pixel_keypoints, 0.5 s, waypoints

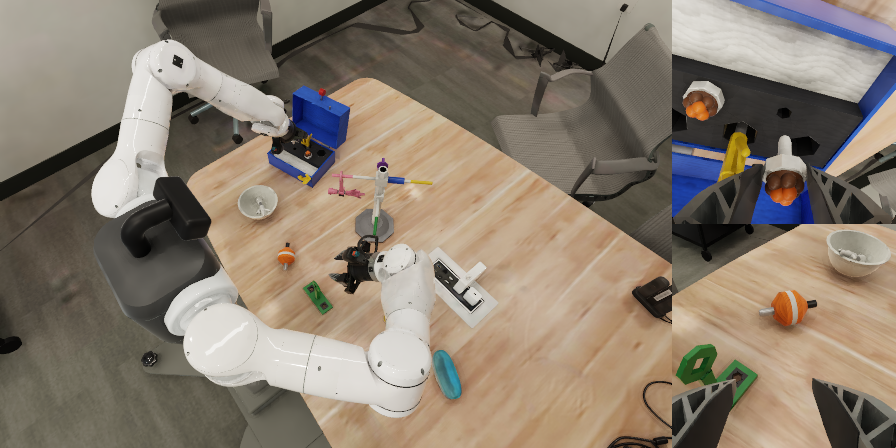R 1 123 1113, -69 8 72, 33 -85 41, 50. L -148 -299 1377, 15 3 99, -96 -25 16, 26. Camera 1146, 0 -51 -86

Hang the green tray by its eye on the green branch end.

R536551536507600500499562509 L447357500452369499462373501
